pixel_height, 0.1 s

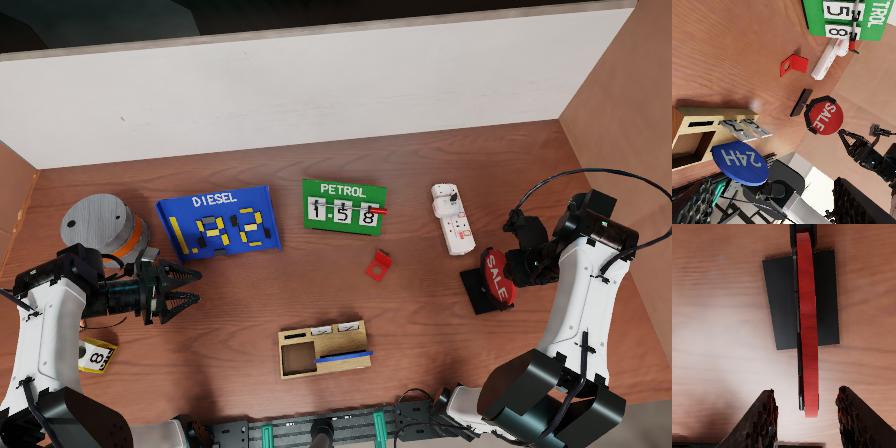R 345 695 233, -5 99 15, 99 3 15, 30. L -286 668 198, 79 54 30, 33 -78 53, 53. Camera 878, -2 89 45, 100 2 0

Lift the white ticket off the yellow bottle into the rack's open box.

R519271194501500497501 L177290213532501511506
